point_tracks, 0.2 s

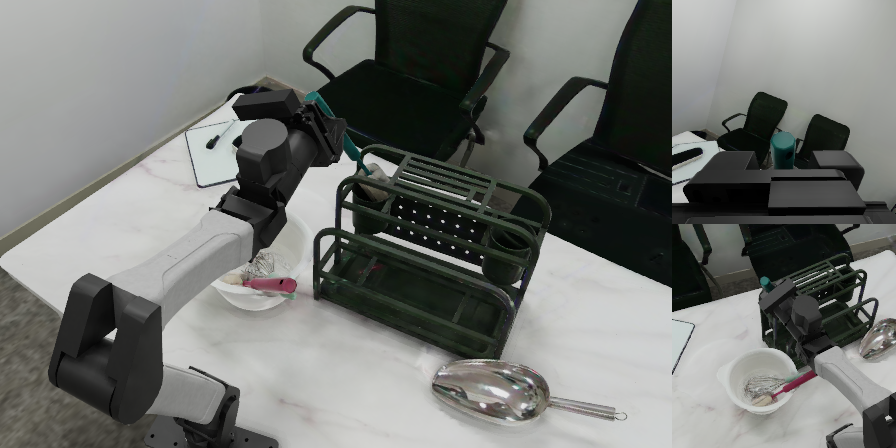R -1 -152 902, 38 -75 54, 84 3 -55, 19. Camera 879, 0 -69 -72
0: (303.9, 181.2, 0.837)
1: (325.4, 127.9, 0.913)
2: (346.1, 126.4, 0.891)

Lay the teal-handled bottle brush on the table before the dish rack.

0: (313.1, 159.1, 0.801)
1: (340.0, 114.7, 0.885)
2: (351.9, 115.3, 0.877)
